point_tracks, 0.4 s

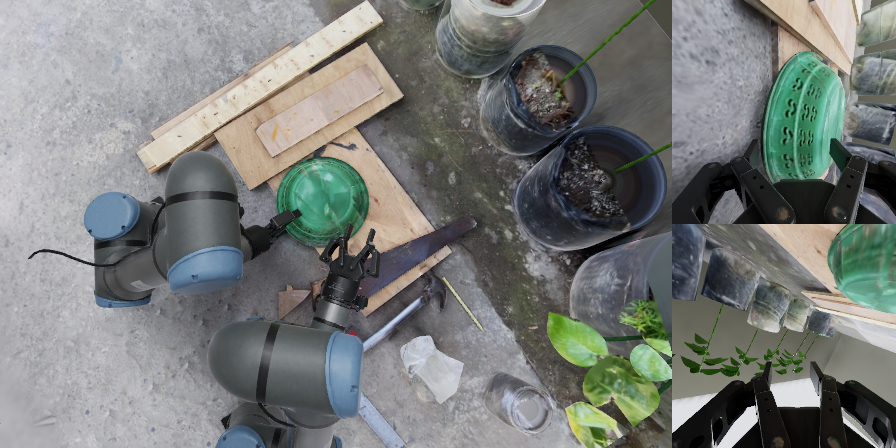R 56 15 994, 33 -92 21, -88 -22 42, 50. L -116 -8 1179, 64 -37 68, 48 -49 -73, 88. Camera 1202, 0 -17 -99
0: (343.7, 280.9, 0.968)
1: (375.2, 234.2, 0.979)
2: (347.0, 227.2, 1.008)
10: (259.2, 238.7, 1.098)
11: (301.4, 210.6, 1.140)
12: (284.9, 230.6, 1.218)

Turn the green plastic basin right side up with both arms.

0: (343.6, 280.9, 0.968)
1: (375.2, 234.2, 0.979)
2: (347.0, 227.2, 1.008)
10: (259.3, 235.3, 1.072)
11: (302.8, 205.7, 1.106)
12: (287.7, 225.8, 1.189)
